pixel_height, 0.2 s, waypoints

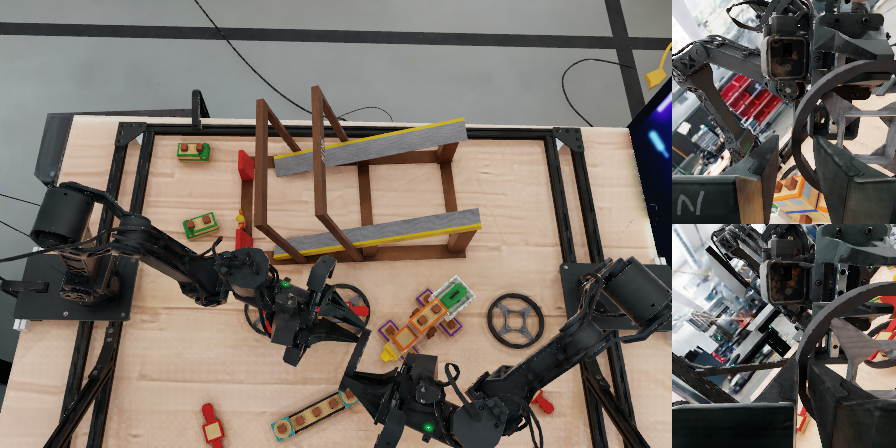R 27 835 111, -91 0 41, 29 71 64, 6. L 33 835 184, 91 0 -40, -29 70 -65, 22. Camera 1029, 1 92 40, 100 -1 0

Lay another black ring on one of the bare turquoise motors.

R352380195500500500494 L358332194500500498499
